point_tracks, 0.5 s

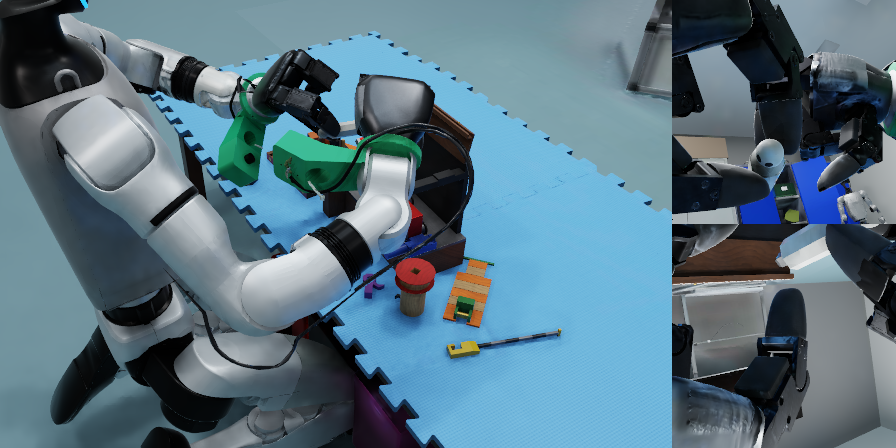R 38 -117 818, 0 9 100, -13 -99 9, 42, tips 4 60 127, 1 111 120, -42 46 51. L -1 -120 844, 86 51 -2, -3 8 100, 17, tips -4 -77 126, -5 -101 122, -46 -48 60. Camera 655, 0 -79 -62
0: (372.3, 103.2, 0.699)
1: (370.1, 154.4, 0.815)
2: (363.5, 105.3, 0.821)
3: (0.004, 0.060, 0.127)
4: (0.001, 0.111, 0.120)
5: (-0.042, 0.046, 0.051)
10: (255.0, 82.4, 0.846)
11: (335.2, 132.9, 0.863)
12: (335.9, 126.5, 0.826)
13: (-0.004, -0.077, 0.126)
14: (-0.005, -0.101, 0.122)
15: (-0.046, -0.048, 0.060)

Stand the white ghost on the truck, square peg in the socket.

0: (402.4, 161.7, 0.698)
1: (394.6, 211.3, 0.813)
2: (406.9, 150.7, 0.820)
3: (0.003, 0.055, 0.128)
4: (0.000, 0.114, 0.121)
10: (289.2, 68.9, 0.843)
11: (369.3, 117.5, 0.861)
12: (374.1, 109.8, 0.843)
